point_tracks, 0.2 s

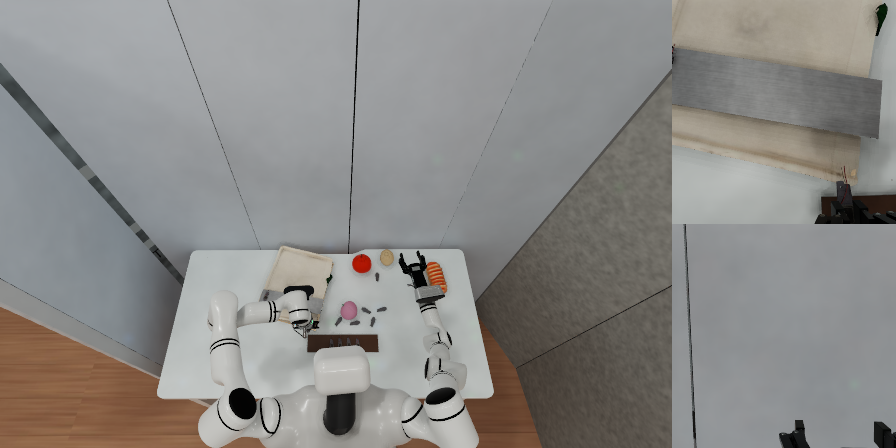R 282 120 1379, -20 -84 51, 98 -12 17, 62. L -103 379 1328, 1 41 91, 100 -2 -1, 13. Camera 1403, -1 -55 -84
0: (420.2, 284.5, 1.318)
1: (400.0, 256.9, 1.372)
2: (420.3, 253.9, 1.386)
10: (304.9, 322.2, 1.219)
11: (312.4, 327.4, 1.328)
12: (303.4, 327.6, 1.328)

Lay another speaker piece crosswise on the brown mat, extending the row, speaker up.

10: (310.7, 328.1, 1.219)
11: (316.1, 332.8, 1.329)
12: (310.6, 332.8, 1.329)
